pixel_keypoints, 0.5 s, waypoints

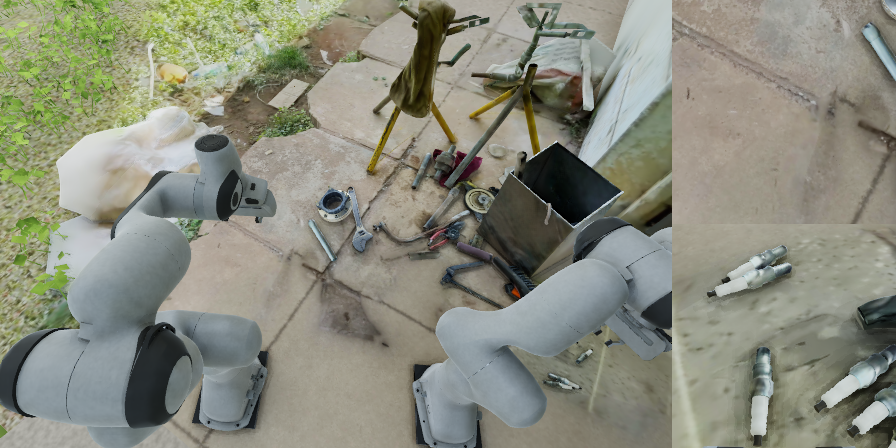R 797 337 1065, -48 70 52, -53 -71 47, 26. L -257 -16 977, 0 54 84, 100 6 -4, 78. Camera 1134, 1 -55 -83

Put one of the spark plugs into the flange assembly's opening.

R805639523777687514760663517
